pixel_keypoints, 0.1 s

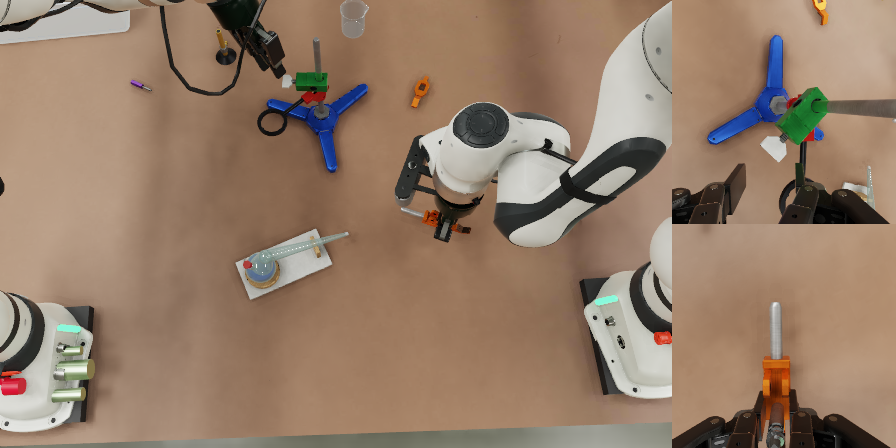R 204 -4 1079, 2 34 94, 35 -88 31, 22. L -117 -285 1047, 36 54 76, 62 47 -63, 46. Camera 1067, -2 -34 -94

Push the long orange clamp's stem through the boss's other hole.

R619460500607504503609490497 L404184512448268506427265503
